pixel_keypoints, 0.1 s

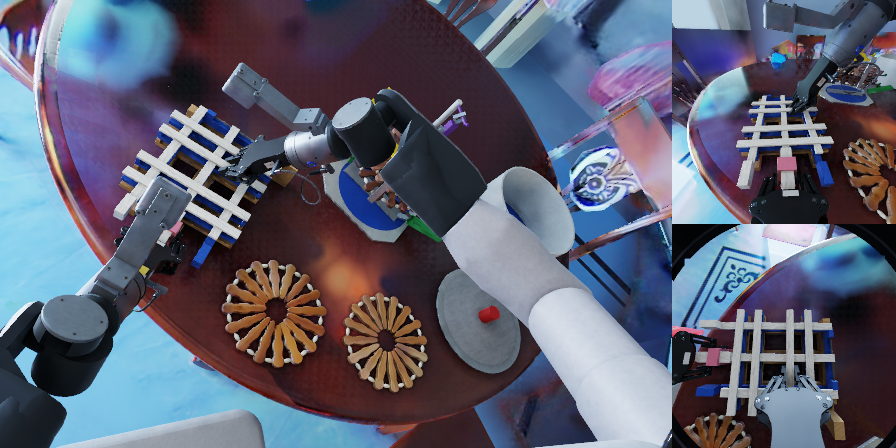R -174 -93 774, -82 12 56, 30 -74 60, 14. L -254 15 702, 2 -39 92, 83 52 20, 31. Camera 697, 46 -44 -77

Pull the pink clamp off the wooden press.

R449392500392421505397409495 L293577495334523491322512500
